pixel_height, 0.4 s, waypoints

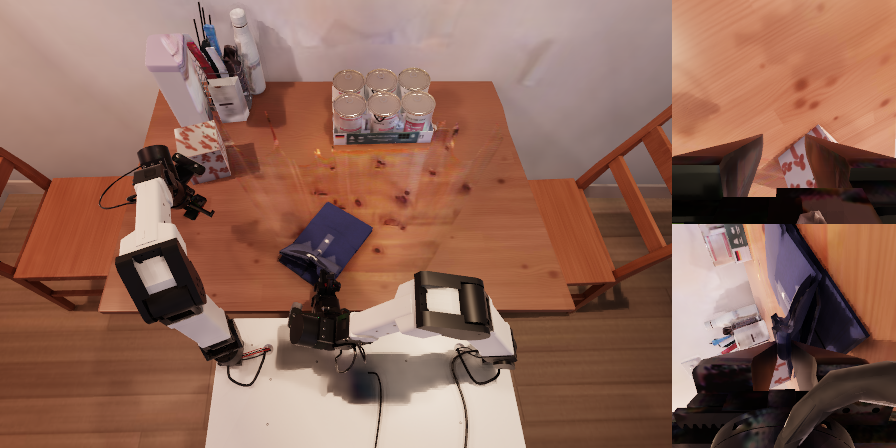R -46 888 344, -15 32 94, -18 92 -35, 12. L -386 818 505, -14 92 37, -88 -29 39, 36. Camera 958, -1 88 48, 100 2 0

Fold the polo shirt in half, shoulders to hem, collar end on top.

R322274075501501505520 L187205139500500500501
